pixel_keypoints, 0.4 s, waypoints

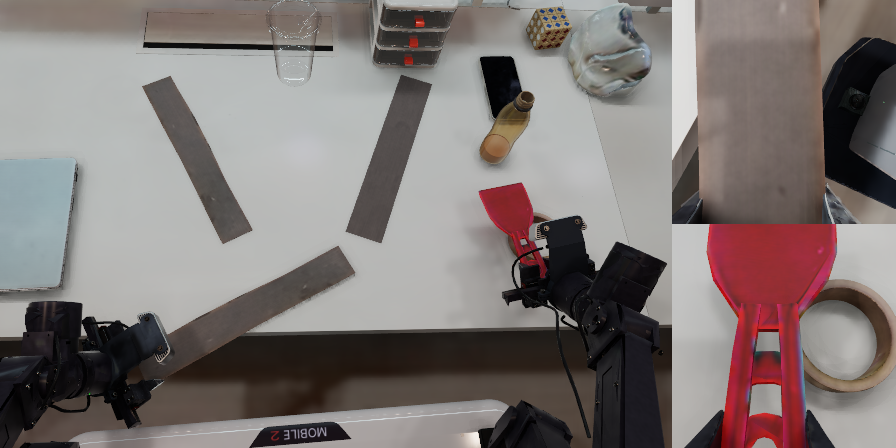R 308 65 845, -15 -29 95, 98 -20 10, 36. L -284 214 822, 37 15 92, 51 79 -34, 57. Camera 859, 7 -41 -91

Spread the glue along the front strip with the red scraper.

R685598464626581468645557470 L251723500321739503305684497
